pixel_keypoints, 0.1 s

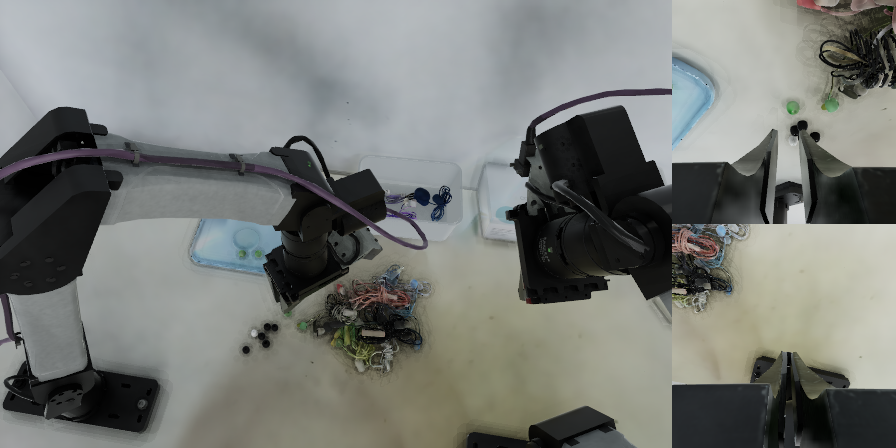R 217 72 562, -4 14 99, 99 -9 6, 4. L -72 111 728, -2 55 84, 52 72 -46, 17. Camera 715, 0 -53 -85

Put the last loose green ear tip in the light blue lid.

R746591500682595500698593499 L448558501459628504449601501
